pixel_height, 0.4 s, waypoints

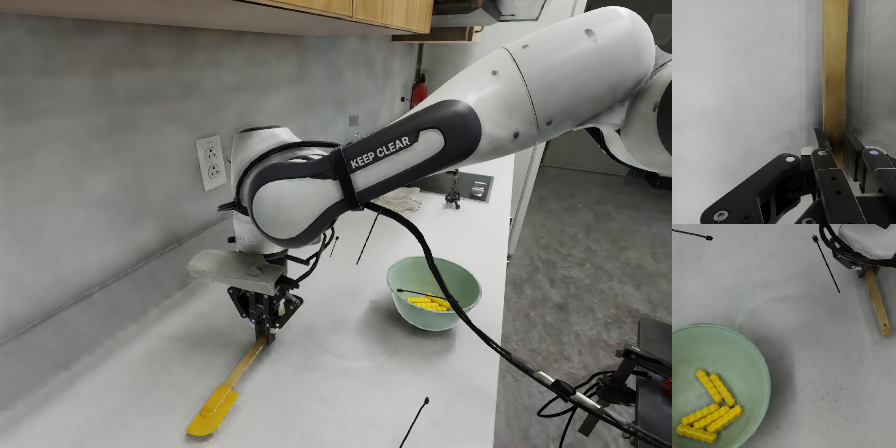R -118 437 415, -5 99 -16, -93 1 36, 14. Camera 456, 0 47 88, 100 -1 0

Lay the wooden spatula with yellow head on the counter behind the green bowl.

R266334017503499500515
